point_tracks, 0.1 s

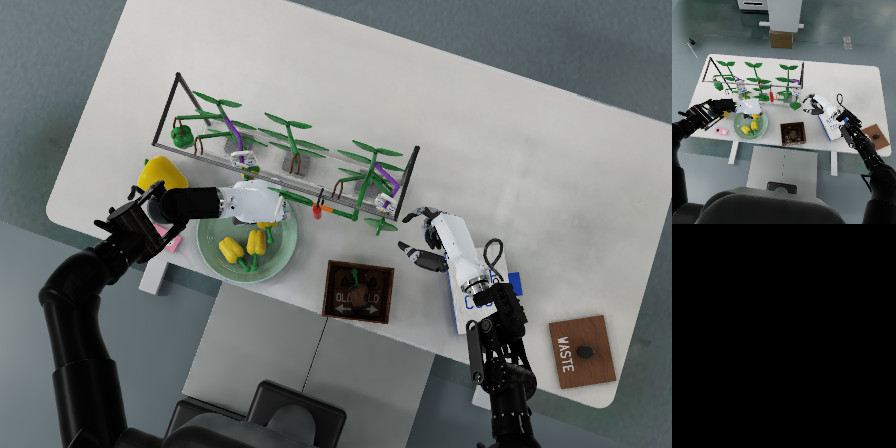R 125 17 1433, -95 -19 26, 23 -97 13, 36, tips -27 114 187, -32 173 207, -38 125 157, -59 130 148, -79 136 140. L -137 -10 1530, 3 29 96, 99 -17 2, 38, tips 9 110 197, 11 183 203, 23 127 151, 45 133 146, 66 138 140. Camera 1560, 0 -13 -99
0: (468.2, 245.9, 1.401)
1: (400.4, 247.9, 1.429)
2: (406.9, 218.5, 1.436)
3: (-0.027, 0.114, 0.187)
4: (-0.032, 0.173, 0.207)
5: (-0.038, 0.125, 0.157)
6: (-0.059, 0.130, 0.148)
7: (-0.079, 0.136, 0.140)
10: (258.8, 199.3, 1.415)
11: (281.1, 216.5, 1.531)
12: (251.9, 221.5, 1.529)
13: (0.009, 0.110, 0.197)
14: (0.011, 0.183, 0.203)
15: (0.023, 0.127, 0.151)
16: (0.045, 0.133, 0.146)
17: (0.066, 0.138, 0.140)

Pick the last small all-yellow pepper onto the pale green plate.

0: (468.2, 245.9, 1.401)
1: (400.0, 249.4, 1.429)
2: (407.2, 217.0, 1.437)
3: (-0.027, 0.115, 0.186)
10: (260.3, 200.8, 1.425)
11: (277.6, 218.8, 1.540)
12: (257.8, 222.0, 1.539)
